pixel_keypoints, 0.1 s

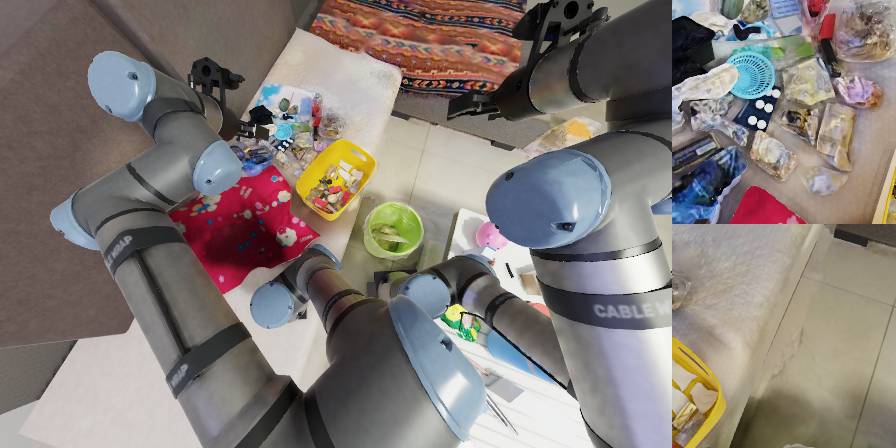R 282 -230 435, -5 -24 97, 100 -2 5, 88. L -232 -246 558, 13 -23 96, 97 21 -8, 88. Camera 785, 3 -28 -96

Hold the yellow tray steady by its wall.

L421381718459397663431381677
